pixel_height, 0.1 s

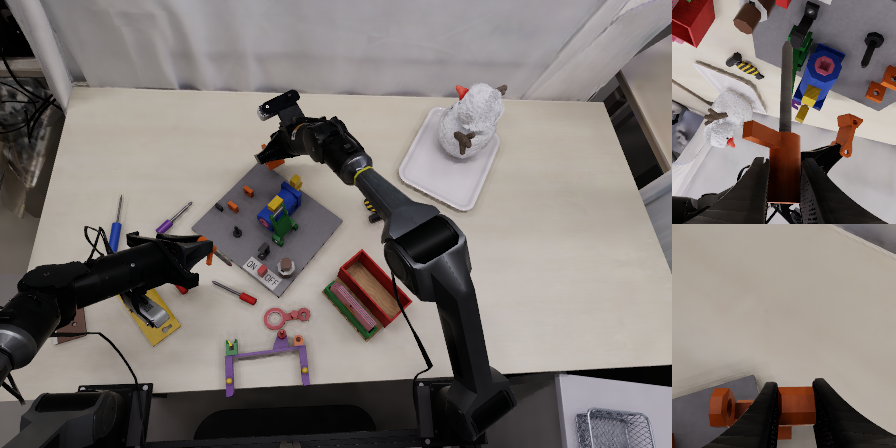R -38 746 530, -37 77 51, 79 -2 61, 18. L -155 668 252, 67 52 53, -74 39 55, 16. Camera 859, 10 91 41, 99 -11 0

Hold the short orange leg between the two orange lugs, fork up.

R266149120499488500482 L200246190500500500484
